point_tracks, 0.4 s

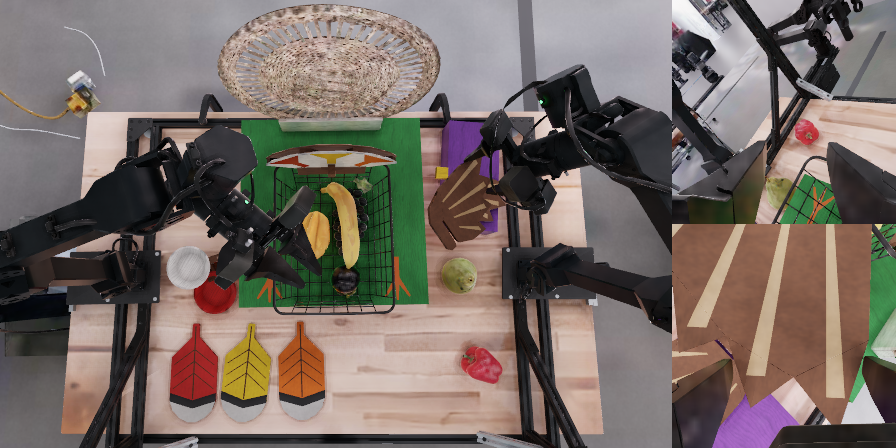R 256 -88 677, -52 12 85, -64 -72 -29, 67. L -41 67 520, 72 64 25, -67 56 48, 30. Camera 920, 1 -13 -99
0: (548.9, 154.9, 0.575)
1: (494.3, 192.0, 0.689)
2: (468.3, 154.8, 0.664)
10: (235.7, 216.5, 0.489)
11: (294.4, 283.1, 0.532)
12: (318.0, 264.4, 0.508)

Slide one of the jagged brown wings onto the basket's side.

0: (512.7, 150.9, 0.573)
1: (451.9, 186.3, 0.669)
2: (437.1, 167.3, 0.653)
10: (235.9, 216.7, 0.489)
11: (294.4, 283.3, 0.532)
12: (318.2, 264.4, 0.508)
